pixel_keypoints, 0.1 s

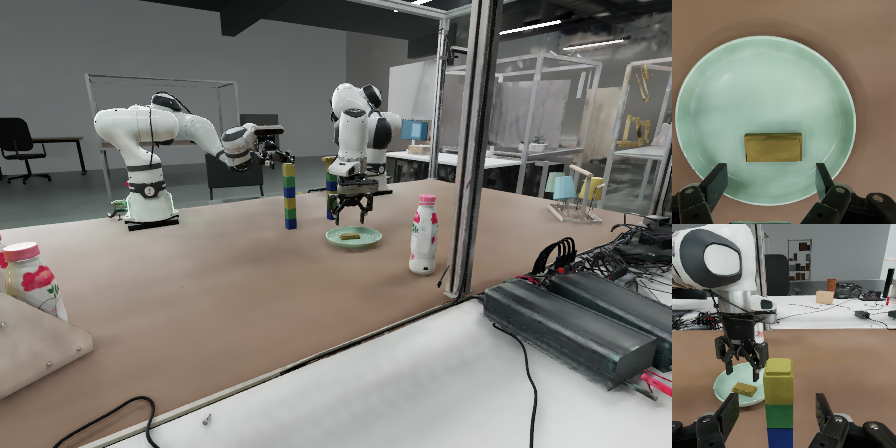R -190 -209 1242, 51 52 -69, -84 16 -51, 72. L 44 -3 1141, -3 92 39, -98 6 -21, 80. Camera 386, 0 -96 -29

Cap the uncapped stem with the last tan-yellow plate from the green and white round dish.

R435394499459412499435416499 L515448501500501501526499500
